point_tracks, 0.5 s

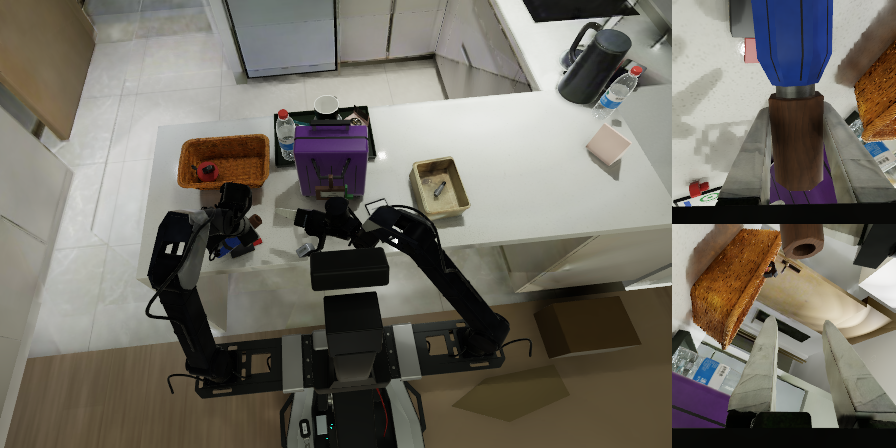R -156 -37 1046, -92 -25 29, -30 -1 -96, 31. L -258 10 1072, -2 5 100, -59 -81 3, 34. Camera 1065, -2 -46 -89
0: (319.6, 221.6, 1.011)
1: (284.7, 211.2, 1.070)
2: (276.7, 210.5, 1.021)
10: (236.8, 225.6, 0.952)
11: (241.5, 220.0, 1.073)
12: (252.3, 235.1, 1.071)

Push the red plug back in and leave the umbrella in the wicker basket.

0: (331.9, 225.0, 1.010)
1: (301.8, 222.4, 1.095)
2: (294.7, 208.0, 1.053)
10: (236.8, 225.6, 0.952)
11: (244.8, 224.7, 1.072)
12: (248.8, 230.3, 1.072)
